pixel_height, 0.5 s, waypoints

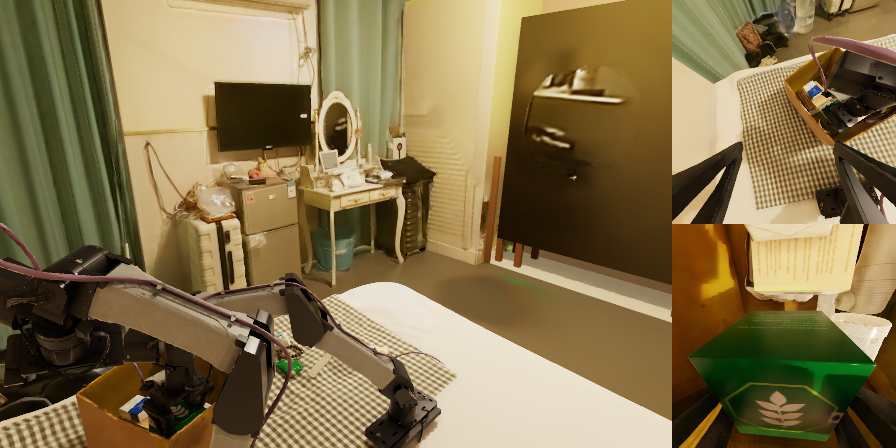R -326 666 673, -6 99 -14, 48 15 86, 76. L -414 410 530, -40 76 51, 86 13 49, 89. Camera 772, 0 32 95, 100 0 0

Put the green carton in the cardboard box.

R181423102500500499494 L071364361500500500501
